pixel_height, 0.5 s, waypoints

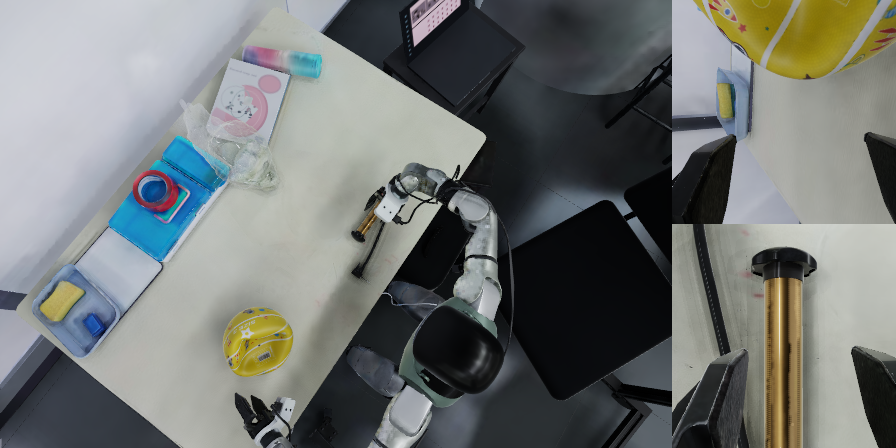R 105 1208 328, -50 80 -32, -78 -25 57, 49. L -214 1173 -137, -61 41 68, 40 90 -18, 61. Camera 1284, 0 97 24, 100 0 0

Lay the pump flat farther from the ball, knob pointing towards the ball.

R376212082499502500501 L247398110500500500499
